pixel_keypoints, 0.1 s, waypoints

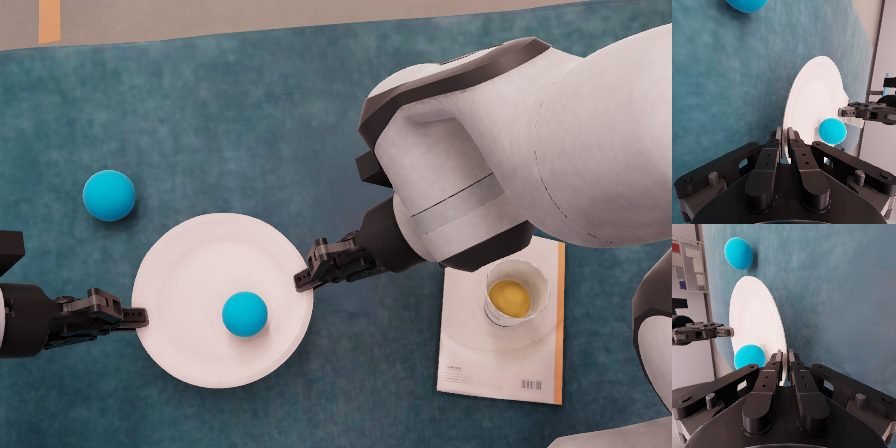R -27 62 938, -72 40 56, 65 11 75, 6. L -230 106 924, 71 7 70, 66 -41 -63, 6. Camera 983, 0 -35 -94

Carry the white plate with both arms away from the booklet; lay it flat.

R479601481396657485409658481 L120739478222725480213733477
